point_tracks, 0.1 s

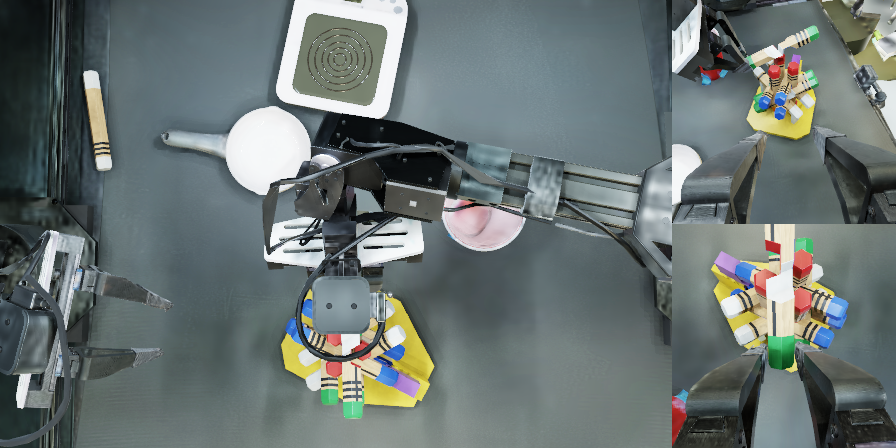R 14 77 689, 7 66 75, -100 4 5, 19. L -174 101 608, 87 20 45, -19 98 -6, 35. Camera 863, -6 -7 -100
0: (342.3, 222.2, 0.599)
1: (366.7, 294.0, 0.688)
2: (330.8, 295.4, 0.690)
10: (18.6, 312.4, 0.555)
11: (149.6, 357.2, 0.607)
12: (161.2, 300.9, 0.610)

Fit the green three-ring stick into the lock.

0: (344.1, 220.1, 0.602)
1: (358.8, 294.3, 0.690)
2: (340.5, 295.1, 0.691)
10: (22.9, 313.2, 0.554)
11: (153.1, 357.8, 0.609)
12: (164.9, 300.4, 0.612)
